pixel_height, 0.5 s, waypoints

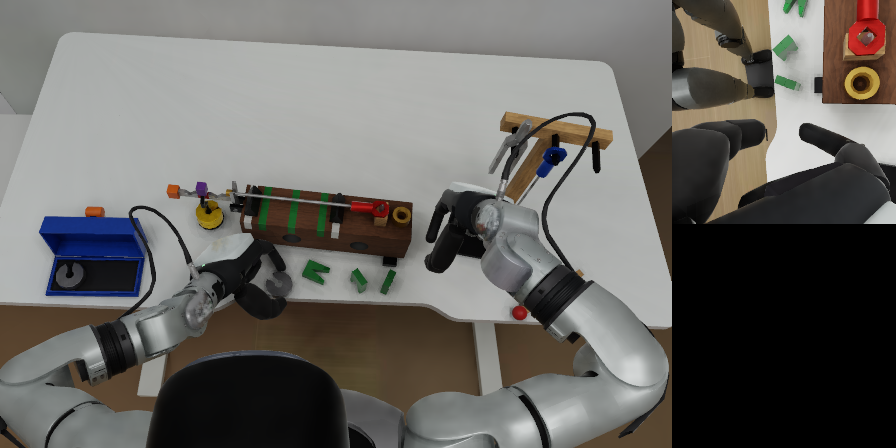R 186 734 338, -31 93 -20, 9 24 97, 28, tips -10 89 192, -11 134 194, -17 98 120, -37 101 116, -58 102 120. L -50 849 317, 58 81 2, -5 1 100, 50, tips -5 71 201, -4 136 206, 5 92 125, 26 97 121, 46 100 126. Camera 868, 5 89 45, 100 -5 0

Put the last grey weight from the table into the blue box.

R433247134500500500505t500501500i500500500 L279284015500499500498i500499500l500500500
